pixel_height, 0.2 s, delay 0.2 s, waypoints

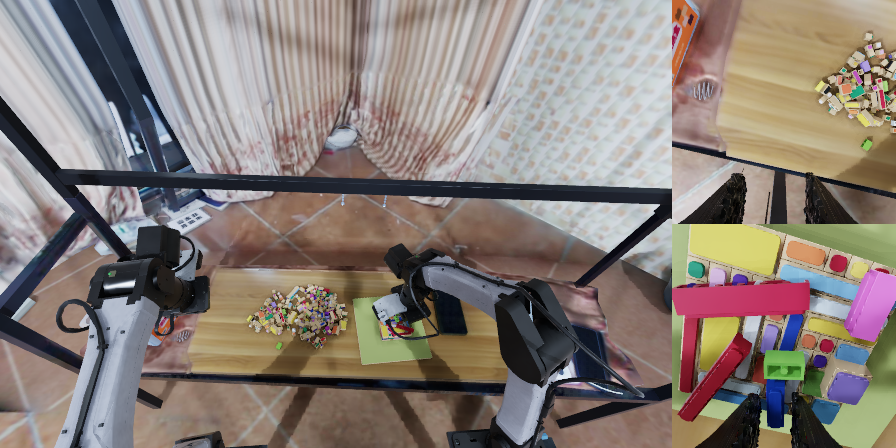R 201 793 368, 1 100 -1, -34 2 94, 18. L -295 593 306, -6 93 36, 98 0 18, 31. Camera 843, 1 74 67, 100 -1 0

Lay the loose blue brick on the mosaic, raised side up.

R410303127511500506502 L197301251499500499499
